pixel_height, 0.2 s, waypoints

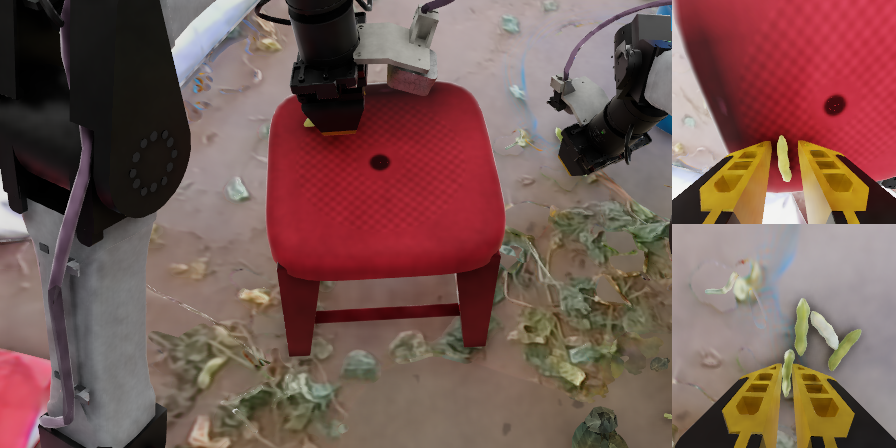R 311 674 532, -11 96 27, 90 -1 43, 10. L -19 448 427, 11 99 -6, -7 -5 -100, 27. Camera 687, -5 84 54, 100 6 0

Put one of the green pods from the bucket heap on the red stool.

R581159021500500498497 L344115239500500500501
